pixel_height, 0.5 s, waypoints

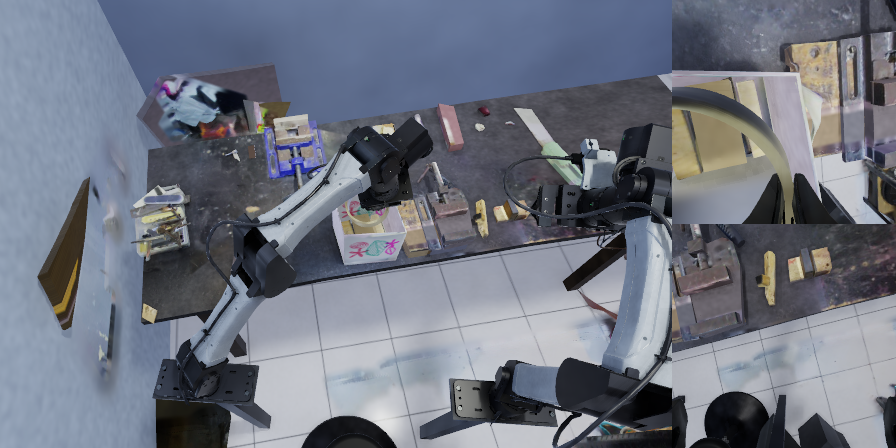R 403 616 391, 1 88 48, 100 3 -7, 98. L 109 733 494, 19 94 29, 97 -22 8, 7. Camera 927, 0 86 51, 100 0 0

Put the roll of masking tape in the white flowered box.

R564211311500500500501 L384217129488502505493
